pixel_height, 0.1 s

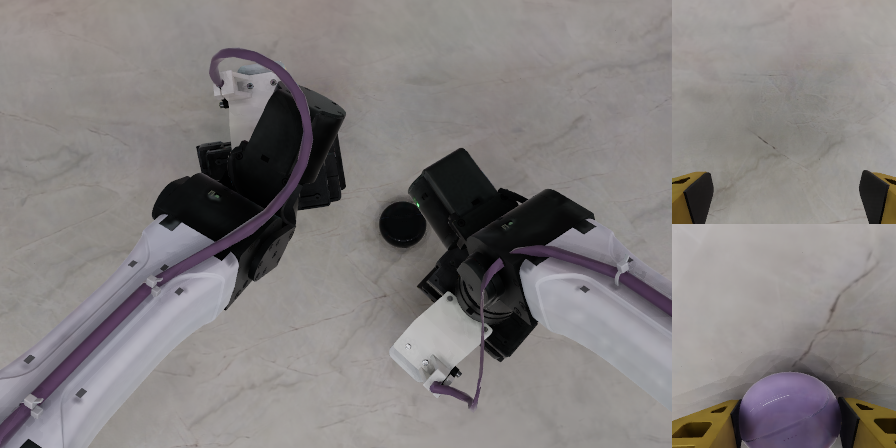R 135 763 139, 0 100 0, -73 0 68, 49. L -59 712 285, -1 79 61, 99 -9 12, 75. Camera 780, 0 96 29, 100 0 0

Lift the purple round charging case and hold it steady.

R473309025499525500458 L275154068500500500501
